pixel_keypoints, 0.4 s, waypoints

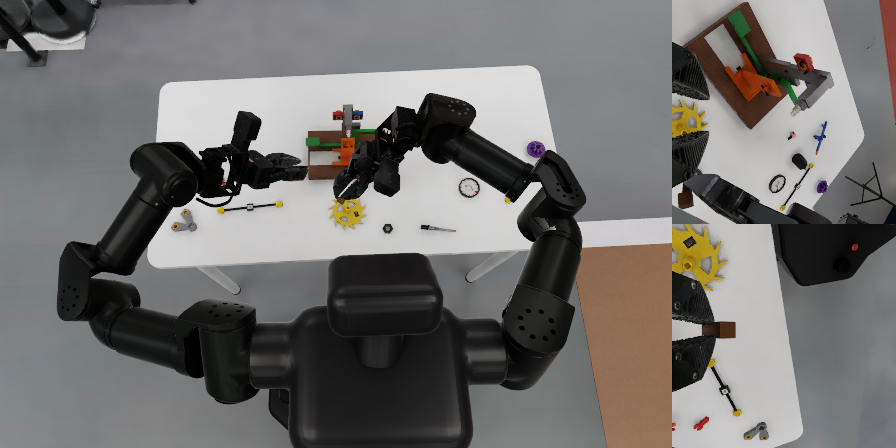R 10 -71 1131, -52 51 68, -85 -34 -39, 10. L -82 -139 1099, 68 -15 72, 67 54 -51, 28. Camera 1250, -1 -30 -95

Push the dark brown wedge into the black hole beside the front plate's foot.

R544404494515451487509444493 L453438445494439461484419450
